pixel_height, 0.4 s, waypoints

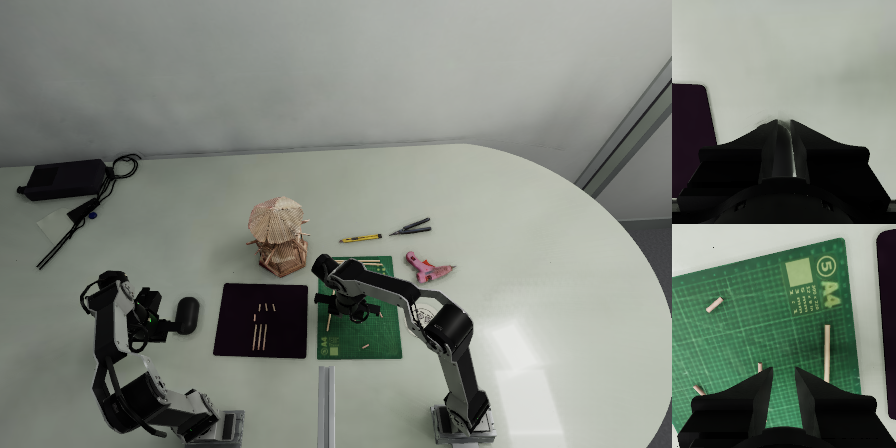R 6 975 364, -3 100 0, -98 -3 21, 20. L -454 919 287, 0 100 -1, -100 0 0, 12. Camera 1015, -2 83 56, 100 2 0

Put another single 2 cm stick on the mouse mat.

R356317022499503497499 L161339095500500500501
